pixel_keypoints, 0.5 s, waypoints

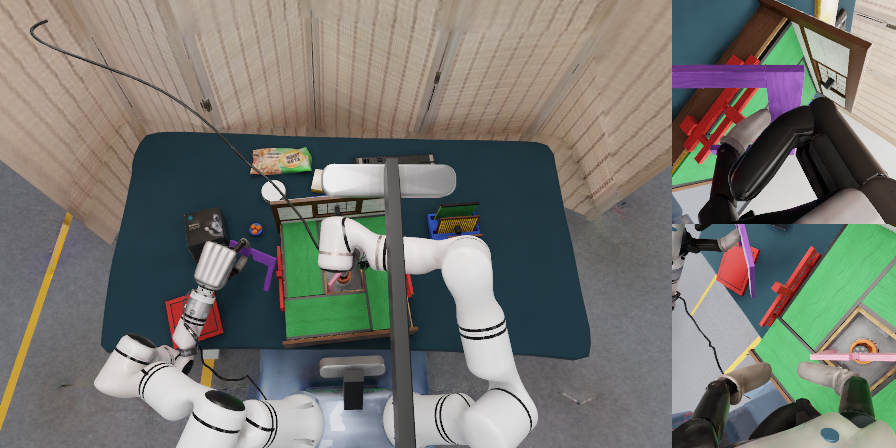R 0 82 1031, -58 48 67, 56 -36 74, 22, tips 14 95 117, 4 119 150, -8 77 94, -25 82 77, -43 75 77. L -231 73 1105, 71 -14 69, 25 -87 -42, 25, tips 18 95 116, 44 117 141, 34 76 79, 51 74 70, 61 80 51. Camera 1238, 1 -40 -92

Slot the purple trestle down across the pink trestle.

R511547484471579480485572485t500500500i500500500l500500500 L407543459455551453450558446t500500500i500500500m500500500
